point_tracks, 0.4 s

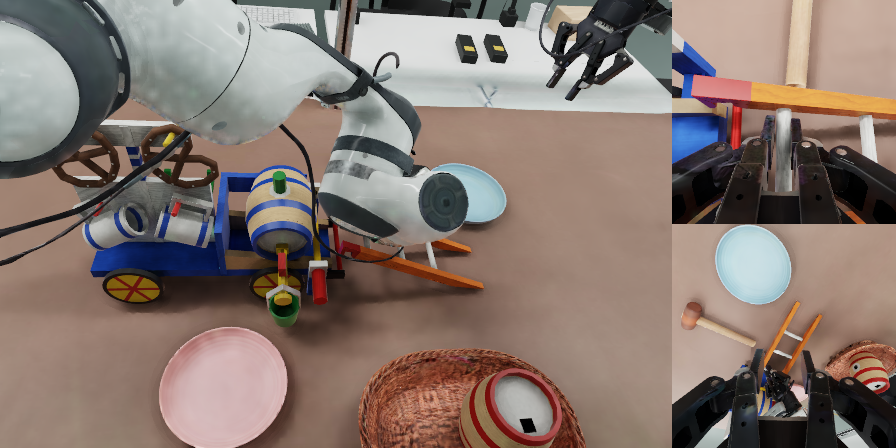R 405 -243 795, -38 74 56, 57 66 -49, 36. L 56 11 856, -21 10 97, 98 8 20, 12. Camera 745, 10 -66 -75
0: (611.6, 21.2, 0.727)
1: (550.3, 80.0, 0.808)
2: (576.0, 96.2, 0.781)
10: (385.2, 223.4, 0.739)
11: (373.4, 230.2, 0.859)
12: (357.3, 228.8, 0.852)

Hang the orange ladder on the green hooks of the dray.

0: (611.6, 21.2, 0.727)
1: (550.3, 80.0, 0.808)
2: (575.9, 96.1, 0.781)
10: (385.3, 168.1, 0.705)
11: (370.2, 190.2, 0.821)
12: (359.5, 189.6, 0.817)
